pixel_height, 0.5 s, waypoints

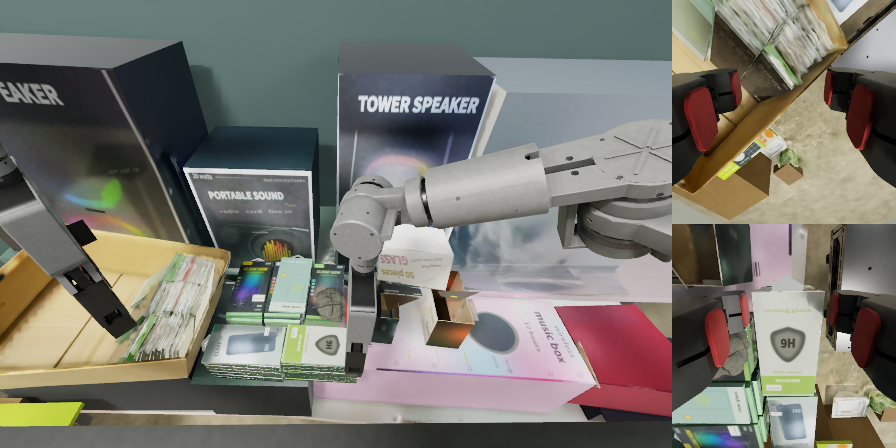R 56 696 332, 0 100 -1, -7 -1 -100, 106. L -432 509 313, 1 100 -3, 72 -2 -69, 106. Base. Camera 803, 1 67 74, 100 -2 0

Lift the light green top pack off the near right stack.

R353344099501500500500 L110306294500500500500 B500500500
